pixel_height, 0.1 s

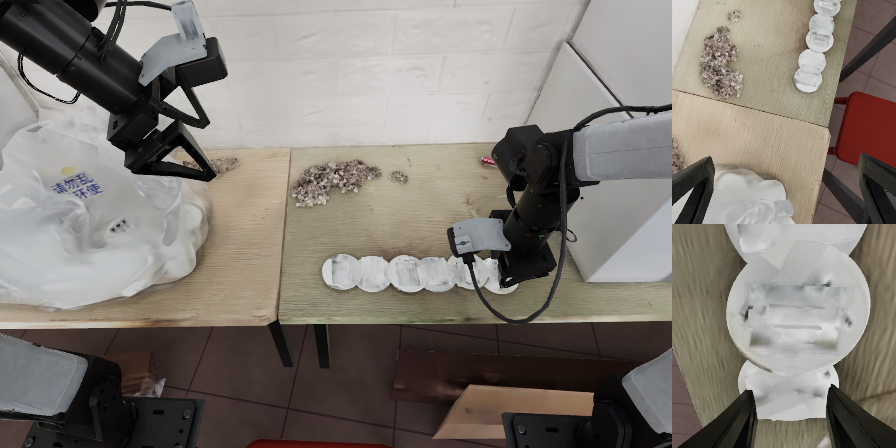R 257 531 327, -2 100 1, -2 -1 100, 48. L -162 287 352, 52 84 14, 28 -1 -96, 97. Camera 552, -1 78 62, 100 2 0

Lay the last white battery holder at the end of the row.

R496266023500501500490 L201142266500500500501
